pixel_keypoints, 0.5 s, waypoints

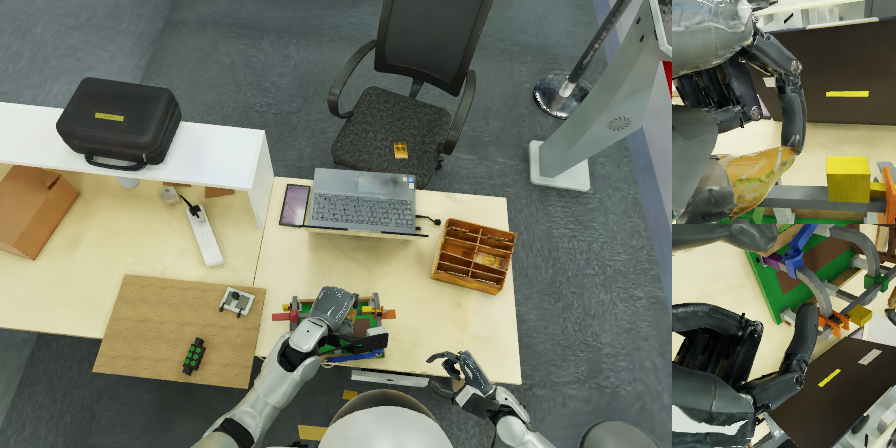R 222 344 1043, -95 6 30, -4 -100 7, 37, tips 26 106 128, 18 149 137, 2 107 74, -19 110 78, -39 109 74. L 53 215 1141, 34 25 90, -14 97 -22, 0, tips 56 -122 106, 53 -130 125, 28 -105 68, 7 -114 72, -12 -119 68. Camera 1320, 1 -46 -89

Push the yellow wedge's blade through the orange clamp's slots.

R649725500596742500595701500t500501500i500499500r500500500 L505627516520638515521626514i500500500r500500500l500500500
